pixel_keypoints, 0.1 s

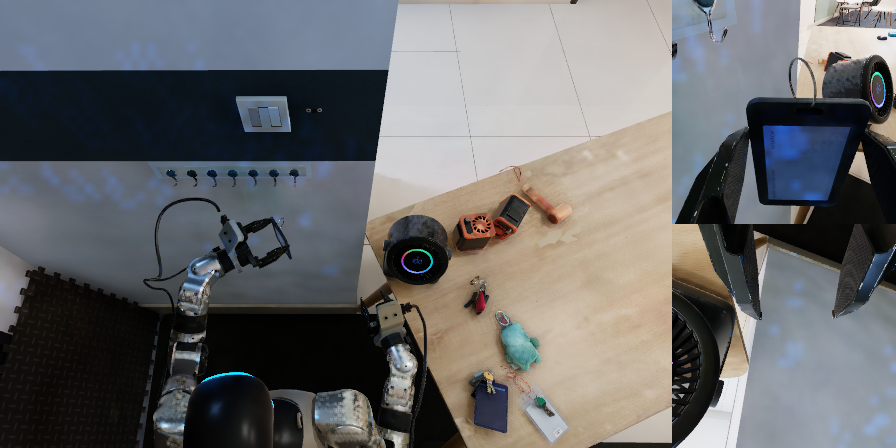R 84 170 1042, -32 -73 60, -94 28 -16, 45. L -127 23 978, 87 -44 24, 50 77 -40, 68. Camera 1121, -1 -45 -89

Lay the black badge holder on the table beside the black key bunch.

R540666504528589493505603492 L389553499446528505436502488
